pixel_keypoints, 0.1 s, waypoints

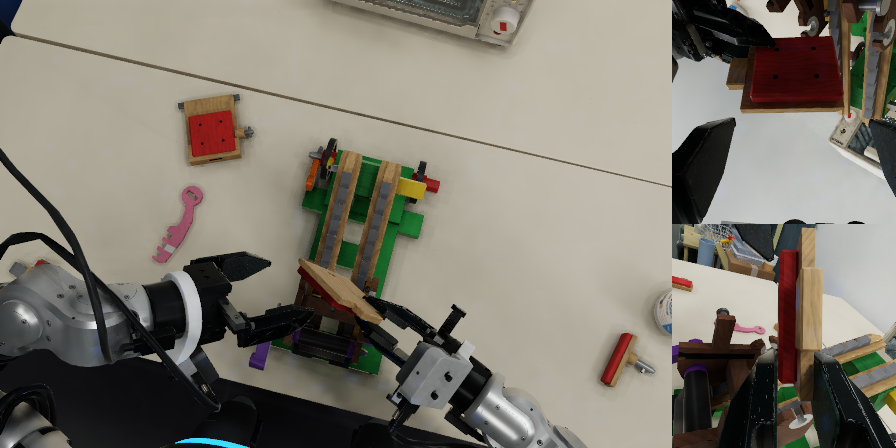R 32 87 637, -79 -56 24, 55 -83 -12, 15. L -52 60 594, 81 -11 58, -55 -49 68, 78. Camera 808, 0 -26 -97

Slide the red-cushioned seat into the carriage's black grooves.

R628716490521616489532591492 L315628470418548477473640468
